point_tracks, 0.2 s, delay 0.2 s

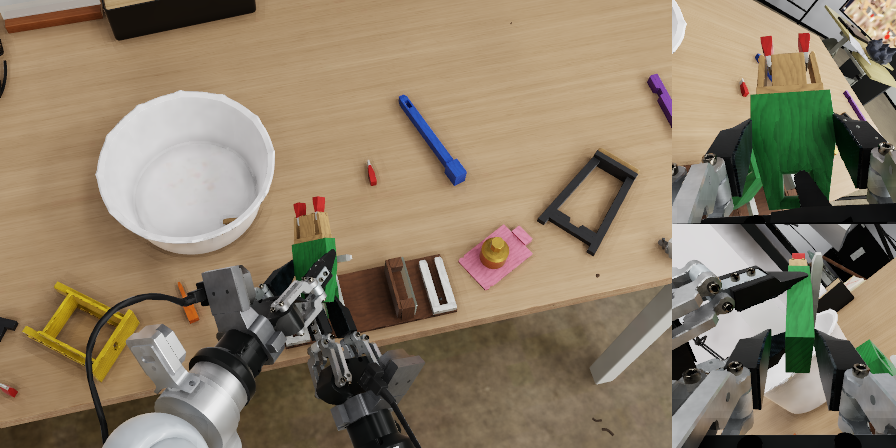R -18 78 906, -36 -86 35, 66 3 75, 30. L -26 40 916, 45 -59 67, 74 -17 -65, 52. Camera 1010, 0 -45 -89
0: (360.1, 398.6, 0.864)
1: (303.8, 296.5, 0.888)
2: (334.3, 294.9, 0.925)
10: (256.5, 333.4, 0.836)
11: (336.7, 255.5, 0.893)
12: (289.6, 264.7, 0.940)

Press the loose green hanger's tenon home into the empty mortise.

0: (355.0, 381.3, 0.872)
1: (299.9, 280.0, 0.895)
2: (330.9, 279.5, 0.933)
10: (256.6, 333.5, 0.836)
11: (322.8, 258.4, 0.907)
12: (302.6, 262.3, 0.926)
